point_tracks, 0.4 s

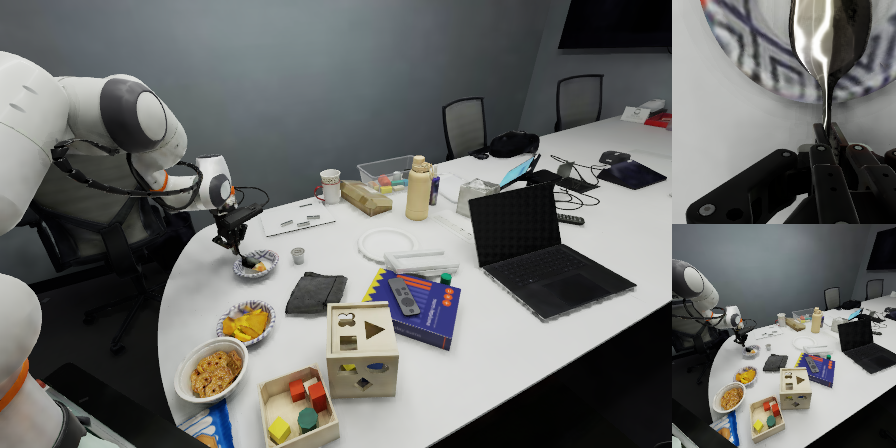R -351 95 1046, 6 86 51, -58 44 -68, 7. Camera 646, -5 -86 -51
0: (227.4, 221.4, 0.985)
1: (238.9, 249.0, 1.055)
2: (232.6, 252.9, 1.036)

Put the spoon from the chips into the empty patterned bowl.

0: (227.5, 221.4, 0.977)
1: (237.0, 249.3, 1.048)
2: (232.4, 252.2, 1.034)
